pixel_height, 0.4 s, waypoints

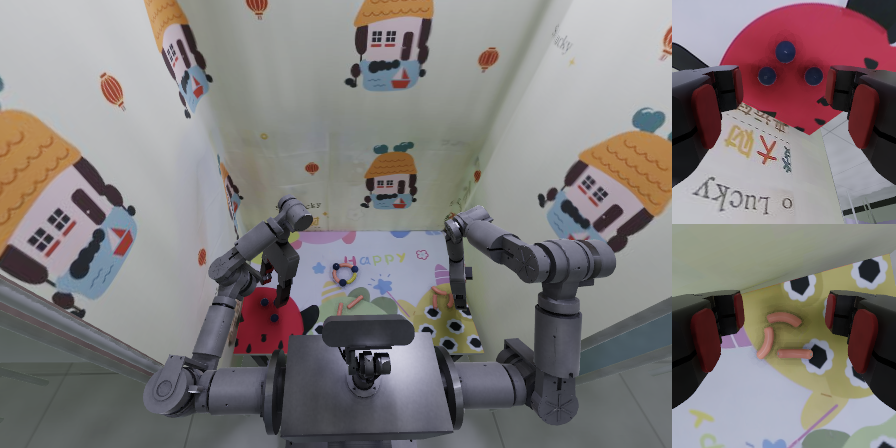R 504 1035 518, 37 93 3, -21 11 -97, 106. L -260 1043 522, -24 95 -19, 57 -2 -82, 106. Camera 1162, 0 76 65, 100 0 0

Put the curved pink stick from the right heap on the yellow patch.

done
